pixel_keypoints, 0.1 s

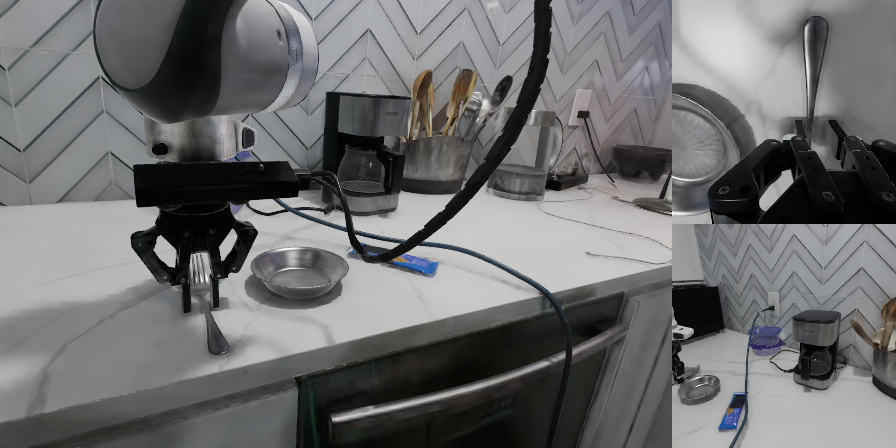R -161 88 484, -6 94 32, -90 8 -42, 24. Camera 262, 6 -95 -32

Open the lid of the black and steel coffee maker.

R362465498387605497349614496
